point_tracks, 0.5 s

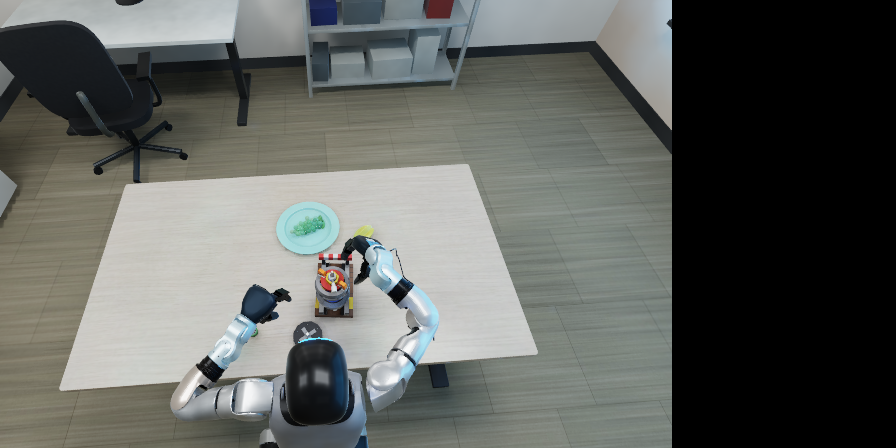R 39 133 1085, -74 63 24, -33 -65 69, 82, tips -59 34 111, -58 130 118, -62 49 36. L -153 234 1050, 40 22 89, 60 -79 -8, 44, tips 4 54 125, 4 108 132, 42 42 54. Camera 1215, -1 -56 -83
0: (380.8, 244.1, 1.057)
1: (355.6, 282.5, 1.050)
2: (343.3, 257.1, 1.120)
3: (-0.059, 0.034, 0.111)
4: (-0.058, 0.130, 0.118)
5: (-0.062, 0.049, 0.036)
10: (257.0, 305.7, 0.943)
11: (288.6, 297.7, 1.048)
12: (275.1, 315.4, 1.053)
13: (0.004, 0.054, 0.125)
14: (0.004, 0.108, 0.132)
15: (0.042, 0.042, 0.054)

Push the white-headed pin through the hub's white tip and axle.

0: (386.3, 254.4, 1.058)
1: (354.8, 288.3, 1.046)
2: (345.7, 259.4, 1.120)
10: (234.5, 304.9, 0.968)
11: (268.9, 303.2, 1.069)
12: (254.5, 323.7, 1.063)
13: (0.004, 0.055, 0.125)
